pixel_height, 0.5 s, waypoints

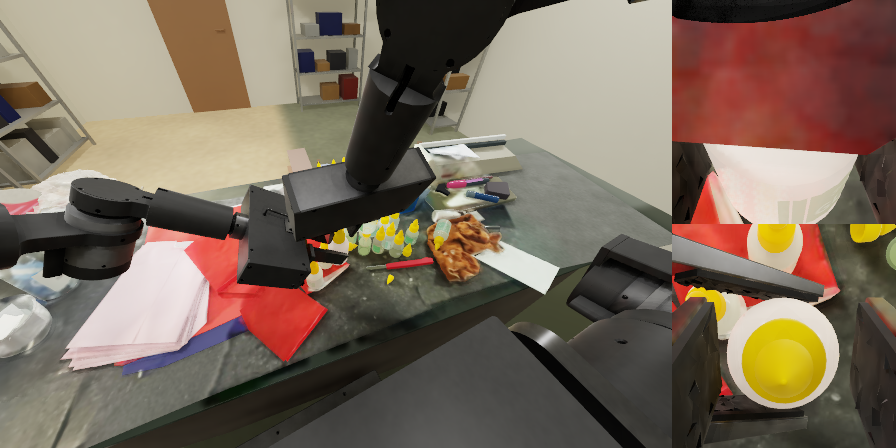R 6 275 257, -14 92 38, 93 -1 36, 32. L -1 319 257, 81 55 21, 25 0 -97, 36. Base. Head -25 45. Camera 460, 0 71 71, 100 0 0

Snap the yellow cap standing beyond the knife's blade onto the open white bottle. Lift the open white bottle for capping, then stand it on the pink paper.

R340206233498503501499 L334247142500500501497 B500500500
